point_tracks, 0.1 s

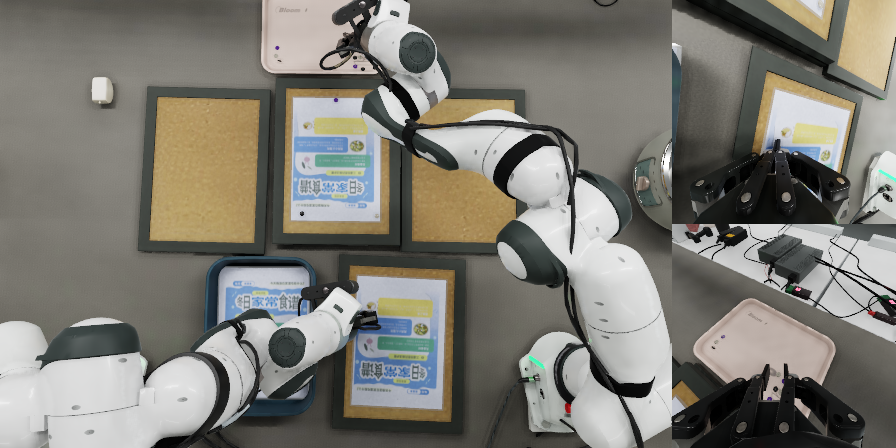R 38 -443 1232, -30 -40 86, 84 -54 4, 26. L 64 214 1227, 42 0 91, 89 -21 -42, 0. Camera 1267, 0 -9 -100
0: (370.8, 39.3, 1.128)
1: (343.9, 39.3, 1.231)
2: (360.5, 28.9, 1.233)
10: (342.0, 324.9, 1.118)
11: (367.3, 315.3, 1.223)
12: (359.5, 316.4, 1.231)

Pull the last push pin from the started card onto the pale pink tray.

0: (374.2, 42.9, 1.126)
1: (347.4, 43.2, 1.230)
2: (363.9, 33.1, 1.232)
10: (340.9, 323.7, 1.124)
11: (365.5, 314.2, 1.229)
12: (357.7, 315.4, 1.237)
